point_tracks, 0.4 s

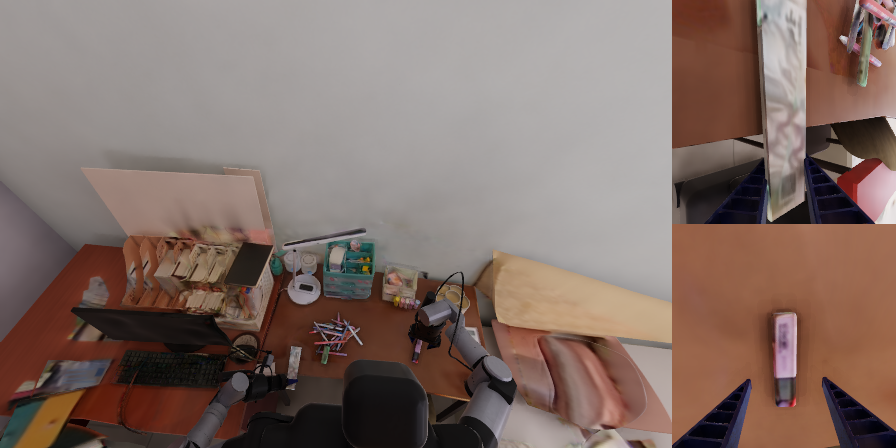R 367 523 1227, 0 67 74, 92 29 -26, 63. L -177 655 1176, 66 22 72, 72 -45 -53, 30. Camera 1300, 1 -68 -73
0: (427.0, 333.7, 1.138)
1: (410.8, 340.4, 1.238)
2: (430.0, 348.1, 1.217)
10: (269.6, 386.7, 1.090)
11: (297.4, 380.2, 1.163)
12: (289.7, 382.0, 1.189)

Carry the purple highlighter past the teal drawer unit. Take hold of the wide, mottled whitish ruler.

0: (433.5, 333.6, 1.090)
1: (414.6, 335.2, 1.200)
2: (436.1, 340.6, 1.188)
10: (269.1, 386.0, 1.083)
11: (295.5, 379.7, 1.161)
12: (291.1, 380.7, 1.176)
